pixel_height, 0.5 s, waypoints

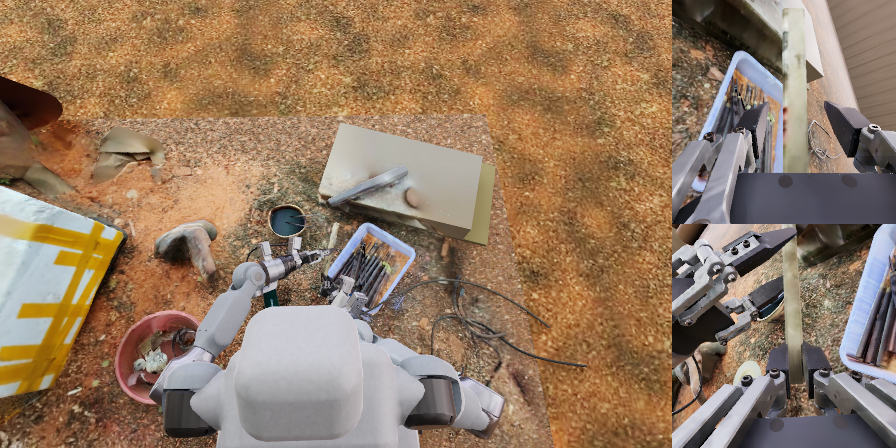R -19 1362 395, -31 57 76, 83 56 -8, 12. L -1 1342 477, 82 37 44, 50 -82 -26, 52. Camera 1569, 1 92 39, 100 -1 0

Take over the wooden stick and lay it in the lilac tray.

R330276193494503491488 L316252258501501501503
